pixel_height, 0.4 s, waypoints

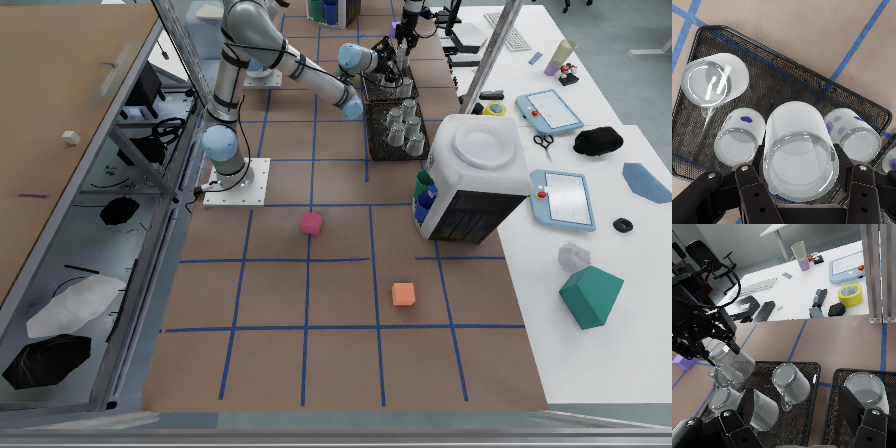R 235 766 1172, 66 52 54, 37 40 -84, 77. L 313 839 1413, -4 99 -11, 52 -8 -85, 61. Camera 1004, -2 88 48, 100 2 0

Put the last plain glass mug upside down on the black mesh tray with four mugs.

R395074232482519498501 L403058129510497497460
